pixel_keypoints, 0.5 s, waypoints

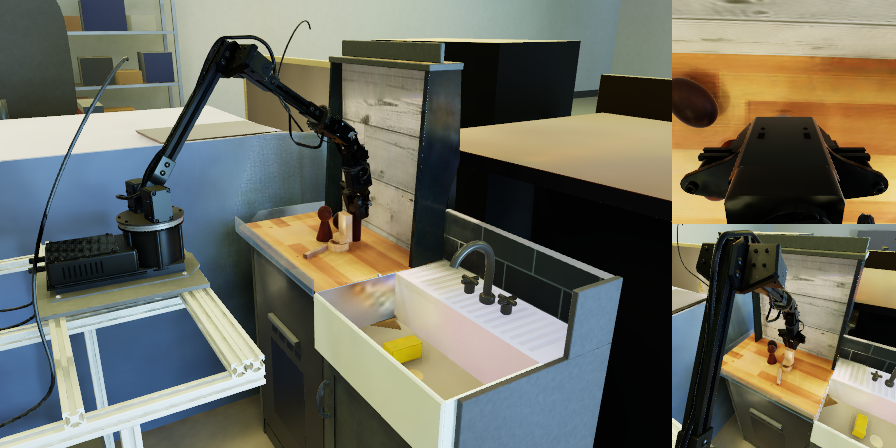R 45 -25 1138, 17 89 42, 51 28 -81, 26. Camera 421, -1 -94 -33

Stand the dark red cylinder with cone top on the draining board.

R554405343560498342566503358
